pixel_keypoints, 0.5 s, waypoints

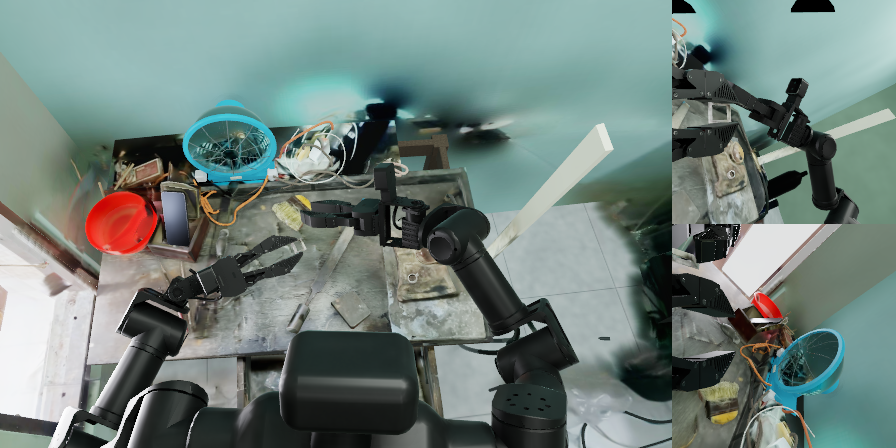R -59 -27 1137, -89 -9 44, 44 -40 81, 45. L -89 51 1058, 90 -39 21, 39 92 5, 26. Camera 1192, -1 -45 -89

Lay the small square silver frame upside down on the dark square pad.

R517489444463483352457472374 L374551453429527398423514392
